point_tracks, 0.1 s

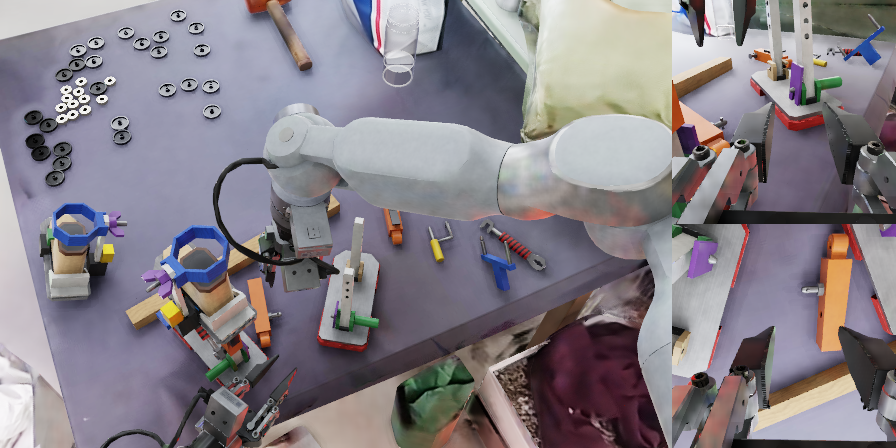R -75 85 1052, -14 56 82, -97 9 -23, 43. L -77 207 1007, 60 -62 52, 80 50 -33, 34. Camera 1030, 0 -55 -84
0: (293.7, 237.3, 0.954)
1: (306.7, 278.4, 1.059)
2: (265.6, 283.0, 1.044)
10: (226.3, 431.3, 0.946)
11: (297.2, 378.1, 0.999)
12: (268.2, 356.9, 1.016)

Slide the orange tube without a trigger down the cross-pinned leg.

0: (286.1, 240.9, 0.971)
1: (298.9, 281.7, 1.076)
2: (258.5, 286.3, 1.061)
10: (226.2, 431.3, 0.946)
11: (297.0, 378.0, 0.999)
12: (268.2, 357.0, 1.016)
